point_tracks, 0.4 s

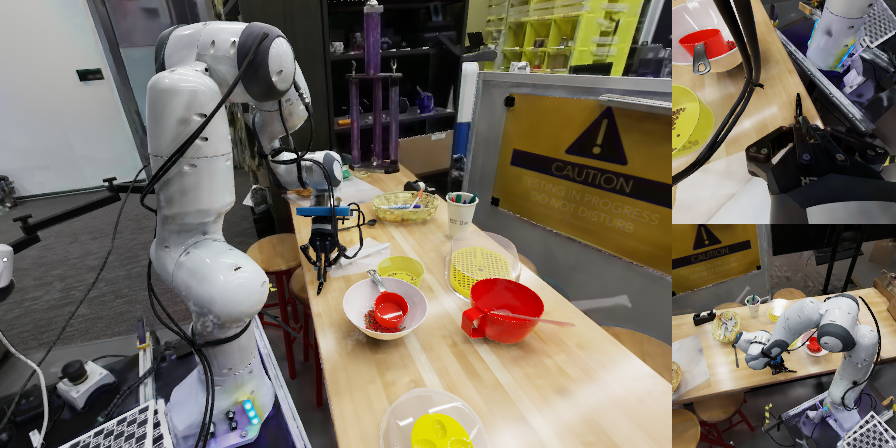R -36 141 887, -5 98 -21, -99 -2 16, 10. Camera 551, -6 -88 -47
0: (324.9, 232.8, 0.912)
1: (327.9, 277.0, 0.884)
2: (316.8, 276.5, 0.889)

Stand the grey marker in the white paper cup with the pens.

0: (321.0, 242.6, 0.860)
1: (328.2, 289.3, 0.833)
2: (320.2, 289.9, 0.833)
